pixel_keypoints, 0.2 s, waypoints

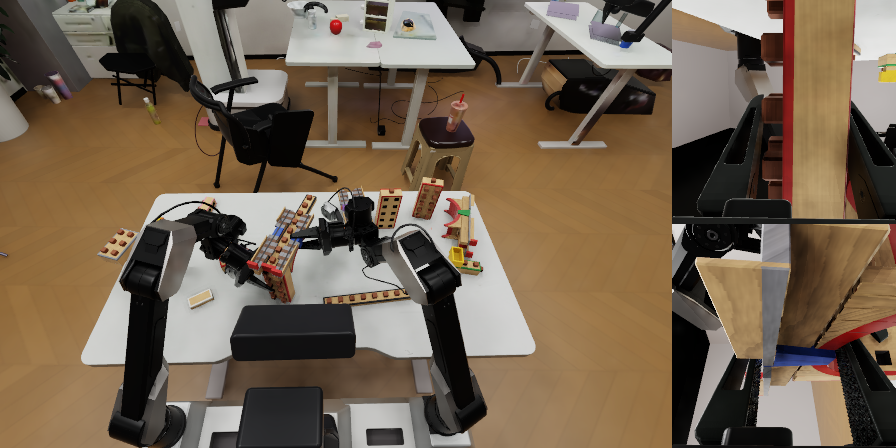R -102 44 775, -99 12 -3, 5 58 81, 41. L -164 150 796, 78 58 24, 36 -73 58, 43. Camera 804, 1 -63 -78

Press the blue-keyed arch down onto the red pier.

R506518503461523525461529482 L400548506440581490437591521
